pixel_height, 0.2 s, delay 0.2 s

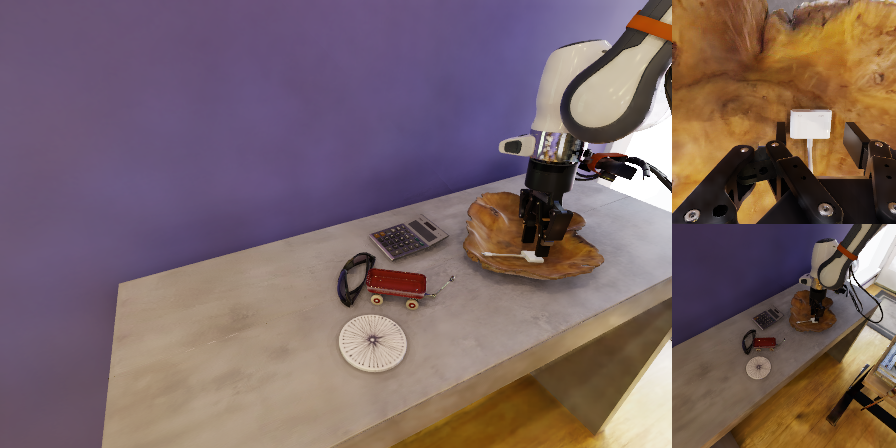R 370 411 548, -1 98 -17, -5 -17 -98, 53. Camera 453, -2 54 84, 100 3 0

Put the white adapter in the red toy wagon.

R533251028500500500501
